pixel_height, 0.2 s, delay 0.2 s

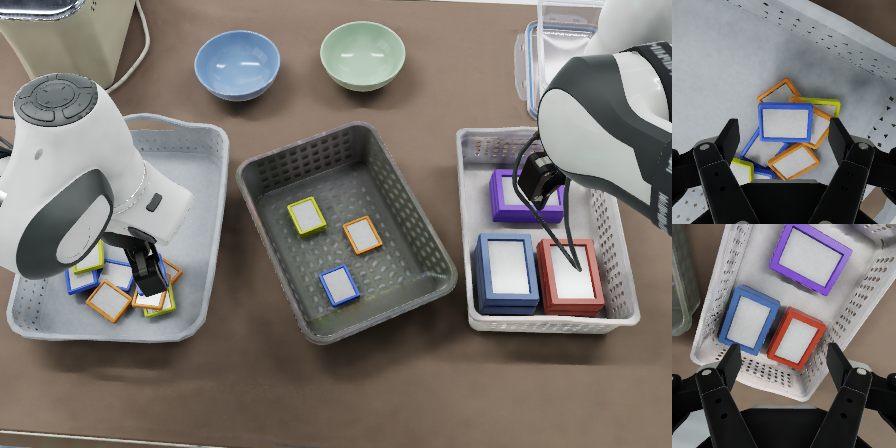R 270 688 423, 1 100 0, 91 -1 40, 77. L -250 796 384, -1 100 3, 35 3 -94, 75. Camera 858, -1 88 48, 100 1 0

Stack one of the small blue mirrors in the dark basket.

R565191170 L145265055500501500501
